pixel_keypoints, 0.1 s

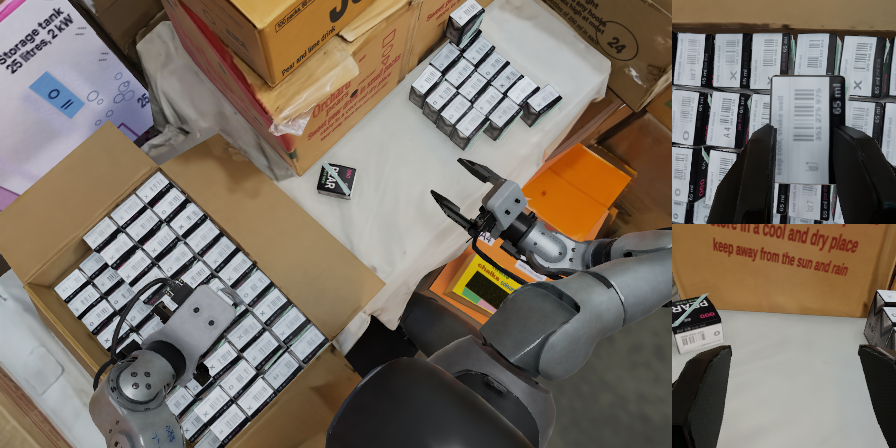R 171 -66 781, -73 -62 28, 66 -74 10, 57. L -152 113 649, 26 -30 92, 74 67 1, 23. Camera 854, 0 -19 -98

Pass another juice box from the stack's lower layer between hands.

R724483521641436531677382532 L293771497369708496348676500
